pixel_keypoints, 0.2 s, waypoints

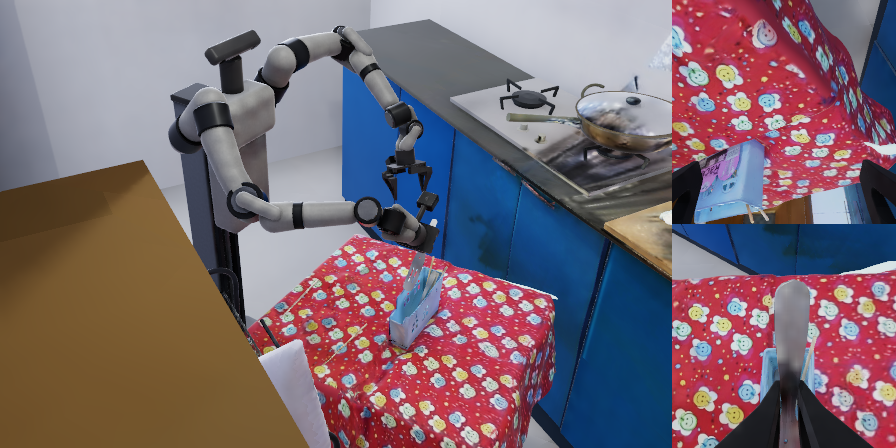R 227 46 1767, 39 23 89, 84 29 -45, 10. L 218 -90 2070, 13 96 24, 93 -20 30, 89. Camera 1278, 0 -83 -56

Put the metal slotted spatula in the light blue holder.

R575551528585559525593563528 L568395500588450499557459500
